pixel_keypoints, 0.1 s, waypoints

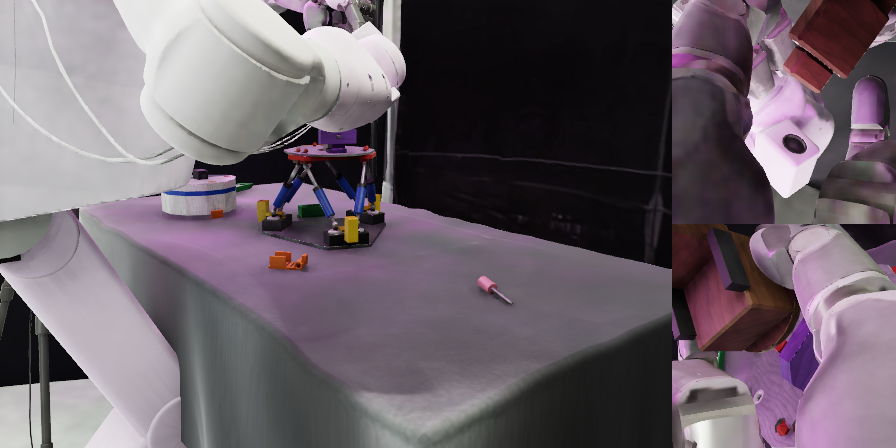R 9 -233 975, 35 -43 83, 93 9 -35, 29, tips -50 -78 196, -49 -117 196, -27 -78 95, -8 -80 90, 11 -87 79. L 4 -268 972, 0 100 -9, 93 -3 -37, 47, tips -55 67 196, -54 126 196, -30 81 94, -8 84 90, 10 90 79. Camera 267, 0 -98 -22

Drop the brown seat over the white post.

R478316499500289494511288505t500501500i500500500 L503157501521257502486265500t500499500i500499500m500500500
